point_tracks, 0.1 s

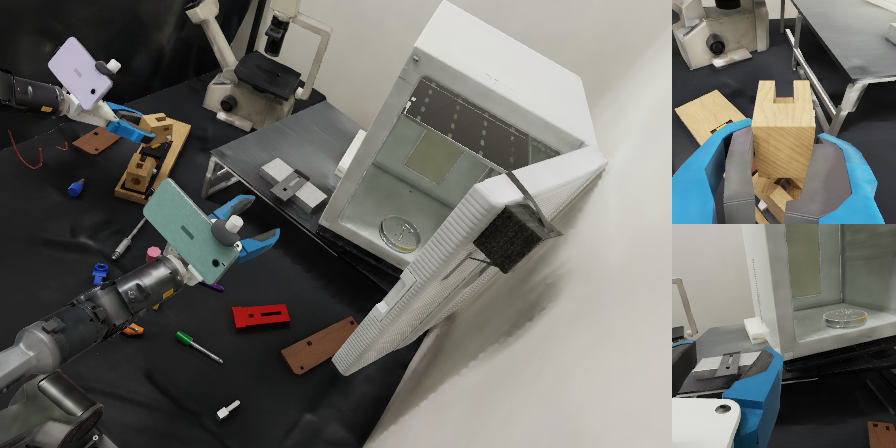R -132 -8 801, 60 -40 69, 67 72 -17, 61. L -430 -216 1033, 48 0 88, 66 66 -36, 44. Camera 867, 37 -66 -66
0: (206.4, 249.2, 0.718)
1: (246.2, 202.9, 0.808)
2: (275.9, 236.3, 0.795)
10: (95.9, 118.1, 0.928)
11: (153.3, 137.0, 1.021)
12: (138.9, 120.5, 1.045)

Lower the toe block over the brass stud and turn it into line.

0: (206.5, 249.1, 0.718)
1: (246.3, 202.8, 0.808)
2: (276.1, 236.3, 0.795)
10: (103.7, 116.0, 0.957)
11: (155.0, 132.8, 1.059)
12: (142.1, 120.9, 1.075)
